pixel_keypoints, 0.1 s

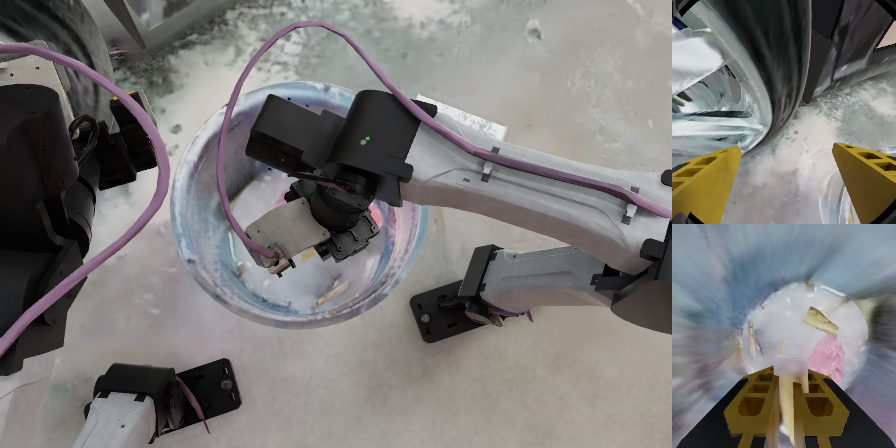R -21 17 669, -24 40 88, -56 -80 21, 7. L -253 -101 544, -24 -61 75, 95 -29 8, 94. Camera 796, 1 -26 -96

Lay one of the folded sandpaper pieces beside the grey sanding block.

R519419420490495439480473435
